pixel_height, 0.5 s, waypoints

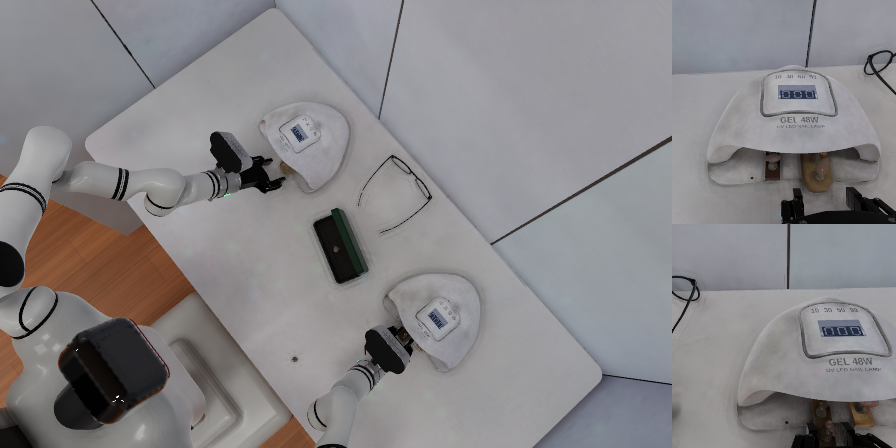R 156 1309 -2, 50 77 39, 62 -1 -78, 28. L -145 1294 383, 54 76 36, 56 -1 -83, 48. Camera 1335, 0 98 19, 100 0 0

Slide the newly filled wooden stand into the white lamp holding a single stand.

R403336027501500500496 L273172042500500500501
